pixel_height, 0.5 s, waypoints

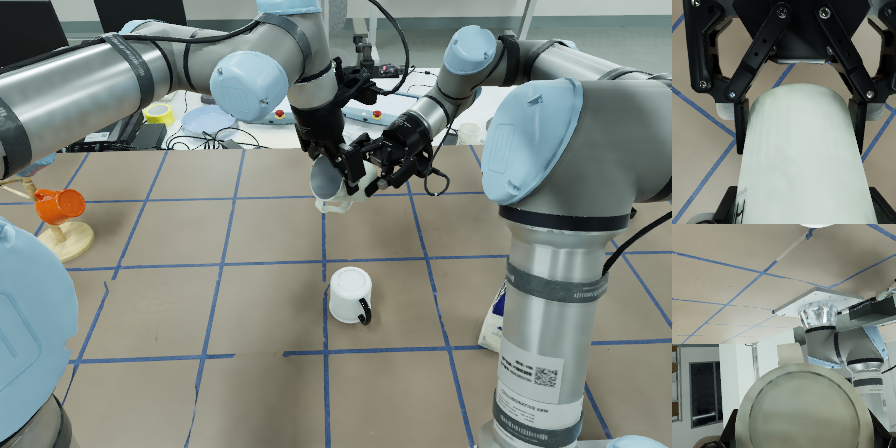R 33 489 616, -72 32 -61, 62 -9 -78, 78. L 6 469 596, 21 98 6, 62 -9 -78, 82. Camera 773, 0 69 72, 100 -1 0

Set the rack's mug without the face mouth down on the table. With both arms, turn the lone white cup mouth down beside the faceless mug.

R353178294532496461460 L338186297532496461459
